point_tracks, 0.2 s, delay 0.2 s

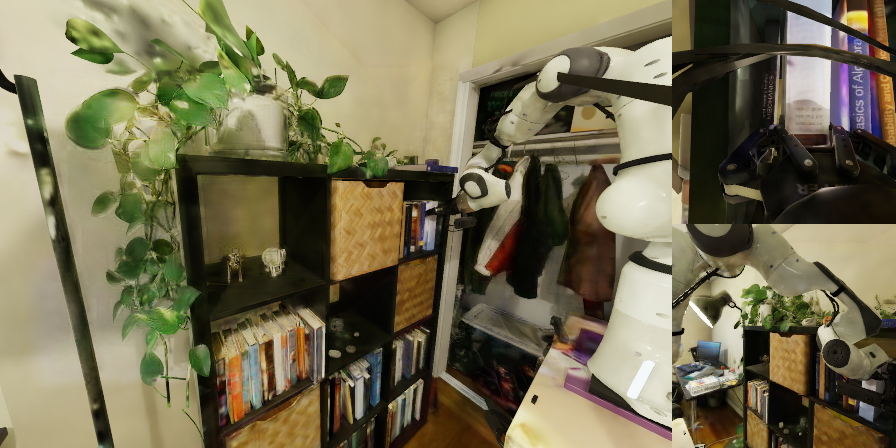R 447 -46 1106, -51 23 83, -84 8 -54, 53. Camera -46, 2 -98 -19
0: (450.7, 207.3, 1.007)
1: (432.3, 214.2, 1.126)
2: (423.1, 215.1, 1.086)

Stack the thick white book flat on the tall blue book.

0: (450.8, 206.7, 1.008)
1: (429.9, 213.5, 1.116)
2: (425.8, 213.9, 1.099)
